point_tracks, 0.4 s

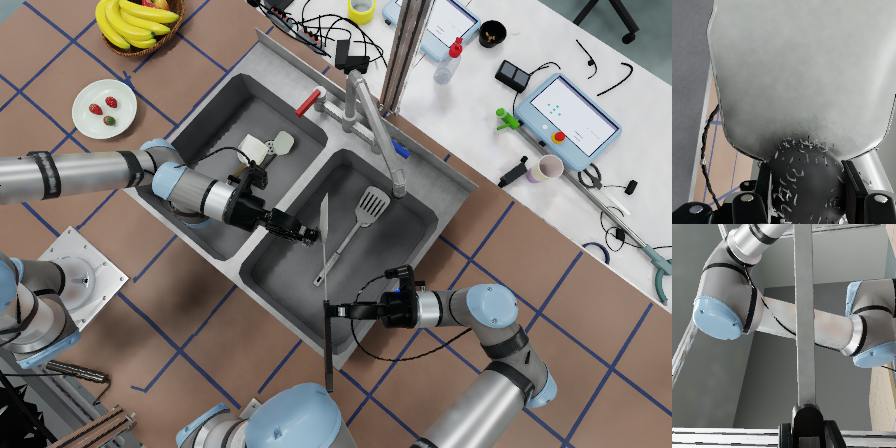R -12 176 664, -98 -3 -18, -18 21 96, 20. L -53 28 689, 92 37 9, 18 -21 -96, 40. Camera 976, -1 -18 -98
0: (386.8, 310.0, 0.686)
1: (331.6, 311.5, 0.645)
2: (328.3, 310.7, 0.684)
10: (256.7, 215.8, 0.678)
11: (312.5, 234.7, 0.661)
12: (309.4, 239.6, 0.718)

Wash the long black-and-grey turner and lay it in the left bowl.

0: (386.7, 310.0, 0.686)
1: (330.7, 311.4, 0.655)
2: (329.1, 311.0, 0.674)
10: (260.3, 198.9, 0.688)
11: (314.2, 219.6, 0.689)
12: (313.1, 221.7, 0.709)
